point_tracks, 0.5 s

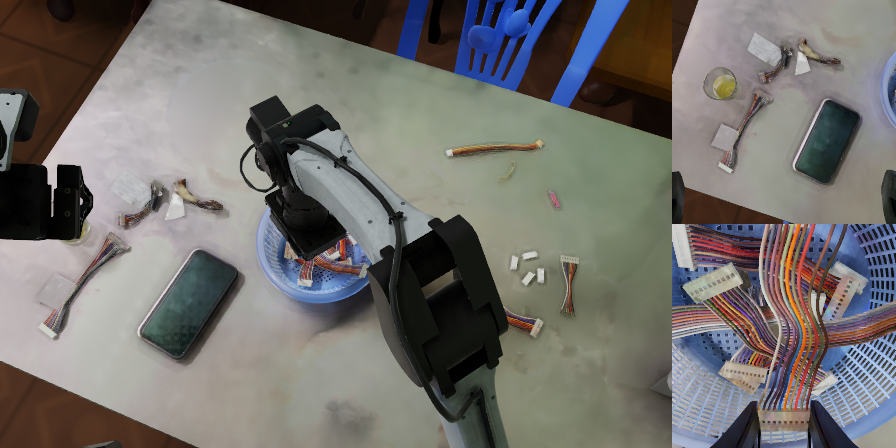R -44 31 869, -6 51 86, 56 73 -39, 26. L -303 -25 621, 4 -5 100, 100 3 -3, 98. Camera 872, 0 -42 -91
0: (305.7, 200.0, 0.766)
1: (295.8, 234.1, 0.878)
2: (313.3, 258.1, 0.860)
10: (-42.1, 200.7, 0.501)
11: (92.9, 201.1, 0.619)
12: (-22.4, 197.2, 0.623)

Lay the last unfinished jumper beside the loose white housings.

0: (305.7, 191.2, 0.741)
1: (294.0, 224.7, 0.853)
2: (309.2, 246.0, 0.840)
10: (-42.3, 200.7, 0.501)
11: (92.8, 200.9, 0.619)
12: (-22.5, 197.0, 0.623)
